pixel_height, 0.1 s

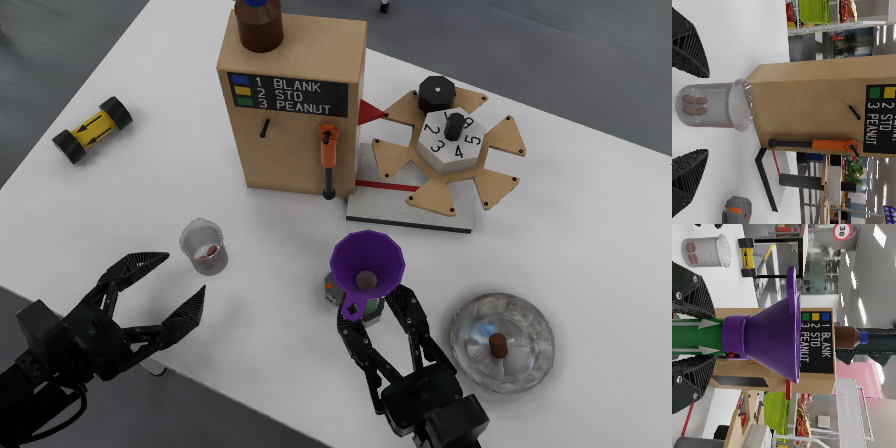R 31 693 252, -42 3 91, 91 -2 42, 32. L -195 775 307, 64 22 74, 75 0 -66, 67. Camera 826, 0 90 44, 100 0 0

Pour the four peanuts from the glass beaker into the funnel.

R363289133500500500487 L185268048501498500501
